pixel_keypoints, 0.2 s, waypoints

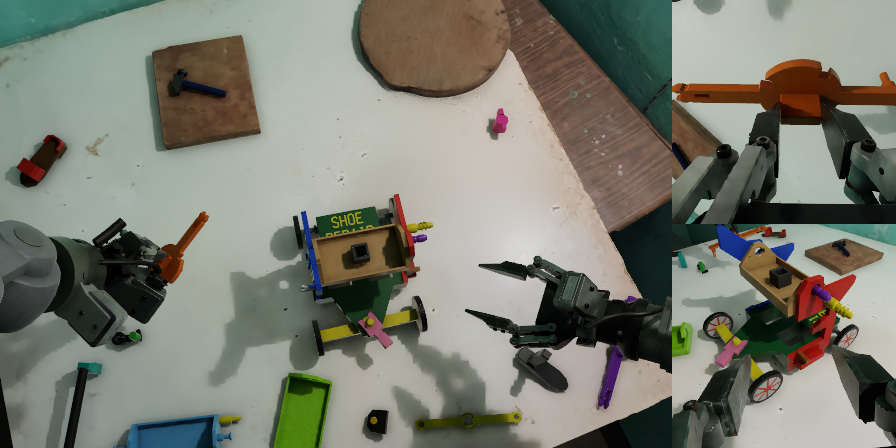R 182 83 782, -82 -18 55, 34 -91 22, 59. L -243 53 841, 21 2 98, -62 77 12, 28. Camera 922, 0 -33 -94

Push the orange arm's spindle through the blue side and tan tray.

R740634500633642500652555500 L285565494333568492340549496
